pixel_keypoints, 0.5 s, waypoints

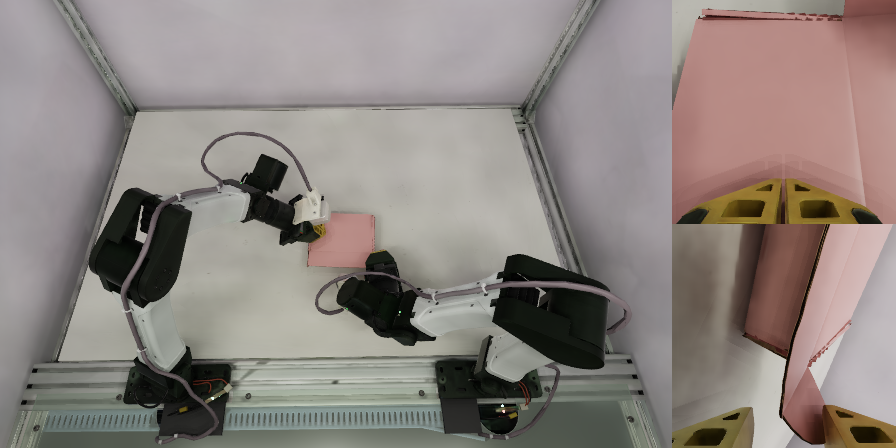R 101 84 871, 4 -53 85, -26 -83 -50, 29. L -34 20 901, 76 34 55, -2 86 -50, 0. Camera 852, 0 -49 -87

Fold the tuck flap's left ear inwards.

R548621510546564496547545493
